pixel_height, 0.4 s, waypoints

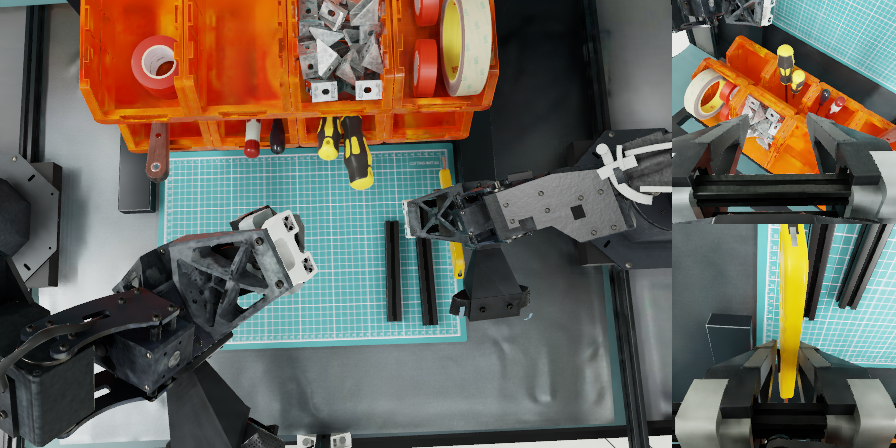R 149 712 144, -5 98 19, -99 -3 -12, 12. L -60 443 67, 42 79 46, -81 55 -20, 48. Camera 810, -1 98 18, 100 1 0

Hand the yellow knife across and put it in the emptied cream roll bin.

R446226212492498530488 L274267363511486484499
